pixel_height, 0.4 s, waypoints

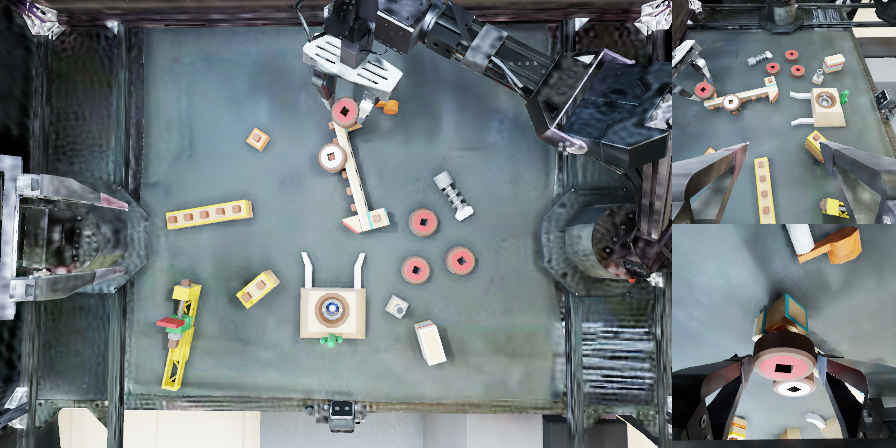R 5 612 226, -5 94 -34, 85 -14 -50, 51. L -251 393 2, 78 62 -2, -3 0 -100, 60. Camera 700, -2 100 4, 100 2 0

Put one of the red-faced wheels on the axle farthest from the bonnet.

R348111072499500497459 L114238306500500500501
